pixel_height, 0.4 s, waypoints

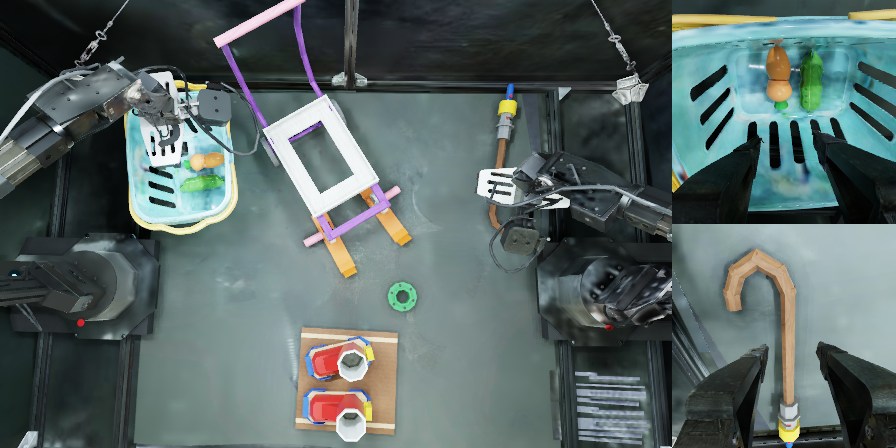R 309 797 173, 4 100 3, -98 3 18, 36. L -284 714 256, 1 100 -1, 15 -1 -99, 36. Camera 866, -1 99 15, 100 1 0

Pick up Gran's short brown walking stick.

R497199031501500501501 L181140152500500500501
